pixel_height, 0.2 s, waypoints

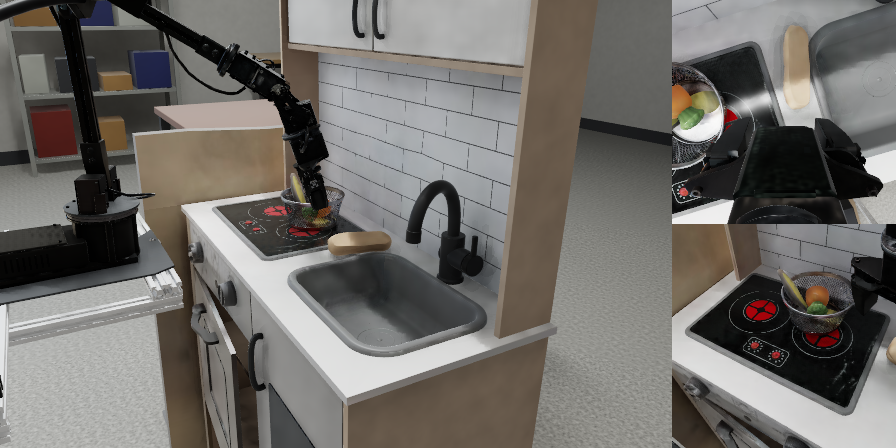R -30 249 803, 31 95 4, 18 -2 -98, 56. Camera 341, 0 35 94, 100 0 0

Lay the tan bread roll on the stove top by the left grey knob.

R344213065501502497500
